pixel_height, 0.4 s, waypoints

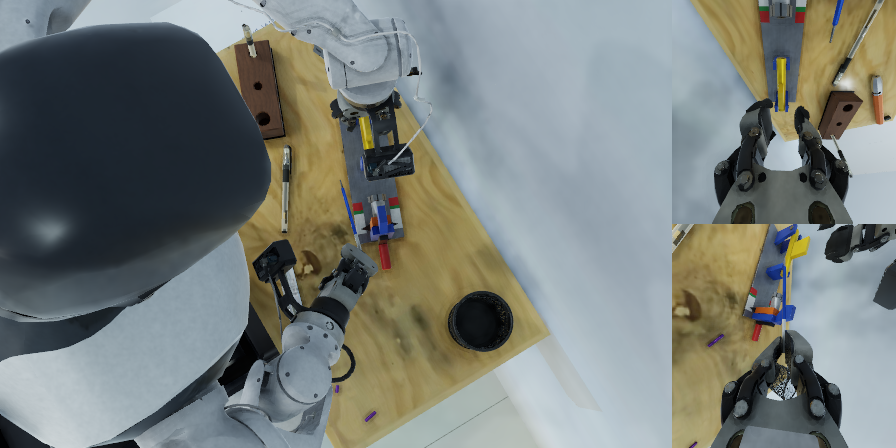R 34 1222 151, 36 55 75, 49 -80 34, 4. L 43 1217 355, 3 100 -6, -98 2 -18, 28. Camera 1359, 0 99 16, 100 0 0

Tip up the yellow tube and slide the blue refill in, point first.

R357255138498501497496 L368120125528503507501
